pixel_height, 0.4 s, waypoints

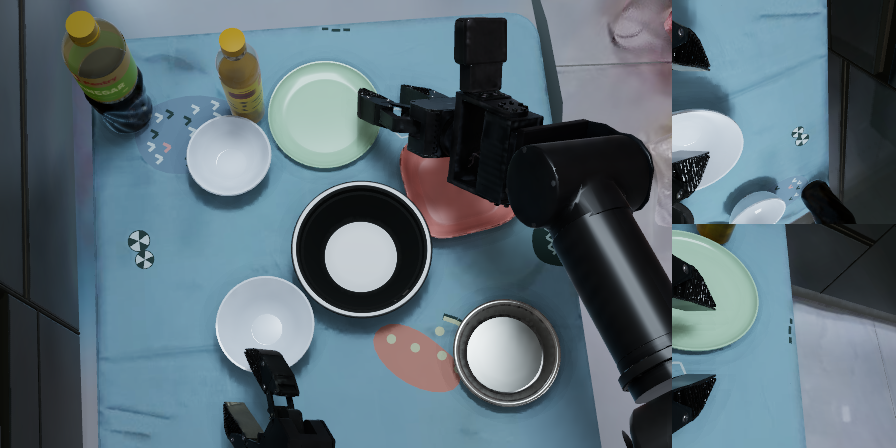R 57 1124 451, -46 70 54, 88 40 24, 23. L -98 1095 113, -41 64 65, 35 -54 76, 32. Camera 1158, 0 97 25, 100 0 0

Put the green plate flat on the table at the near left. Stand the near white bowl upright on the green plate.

R380098020500500498499 L245367042500500500499
